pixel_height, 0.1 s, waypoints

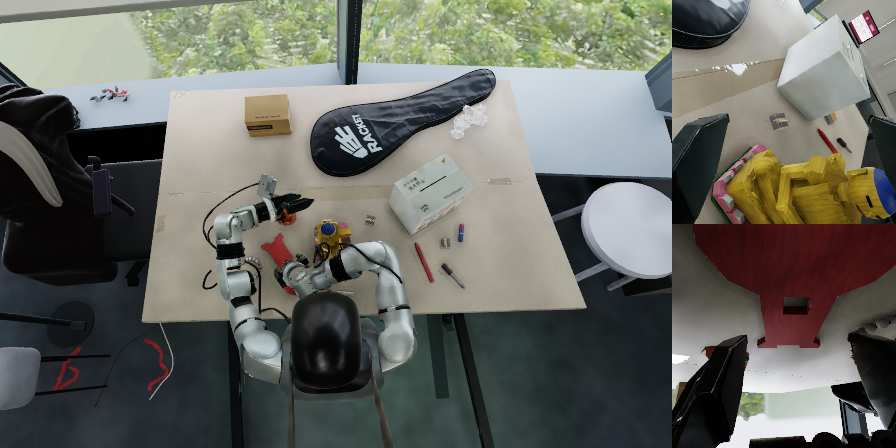R -137 999 235, -33 82 47, -81 2 -59, 60. L -89 885 382, 86 27 43, 47 -75 -47, 80. Camera 1039, 0 94 33, 100 0 0

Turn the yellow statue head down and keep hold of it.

R288264050499501501502 L303199154499500500501
